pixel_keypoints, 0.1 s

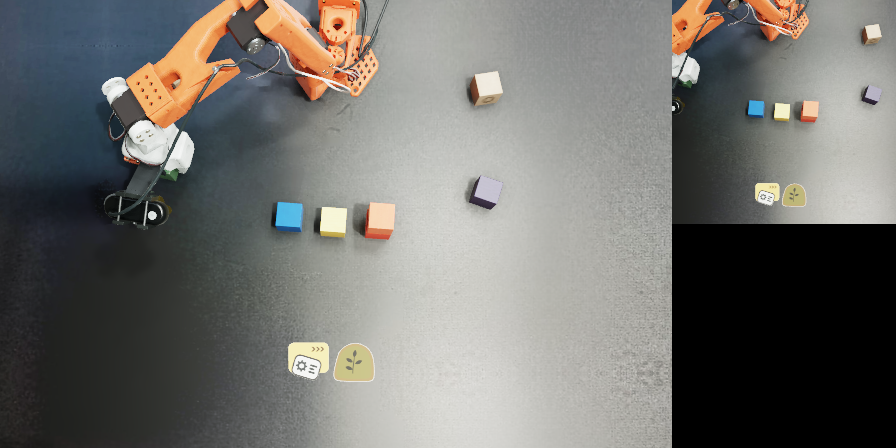R -204 -72 714, -1 23 97, 98 22 -4, 47. Camera 705, 0 -22 -98

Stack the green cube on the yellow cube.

R301356506312405505354418506
